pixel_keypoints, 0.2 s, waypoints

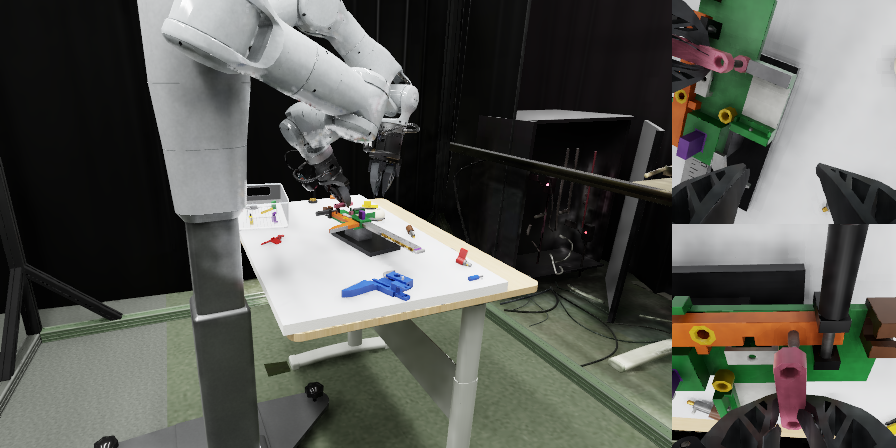R 29 -63 1210, 42 74 52, -52 -28 81, 14. L 125 -93 1210, -17 98 12, 61 1 79, 40. Camera 422, 0 -95 -32

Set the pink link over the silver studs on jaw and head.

R492417502513469507508466497 L552387500551452503538450497
